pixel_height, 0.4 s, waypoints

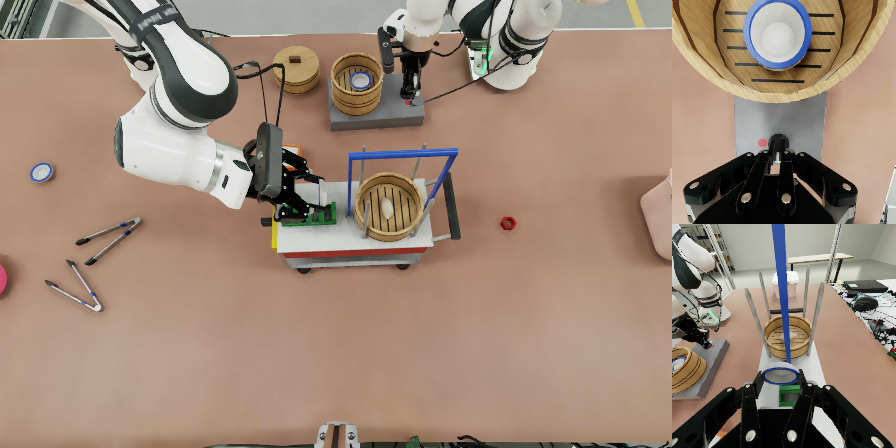R -47 669 313, 78 63 5, 4 3 -100, 60. L 185 861 734, 0 100 1, -10 -1 100, 13. Camera 933, -2 94 35, 100 2 0

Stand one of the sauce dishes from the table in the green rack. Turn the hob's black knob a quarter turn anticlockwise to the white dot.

R327202260497500493460 L407089071499499500487
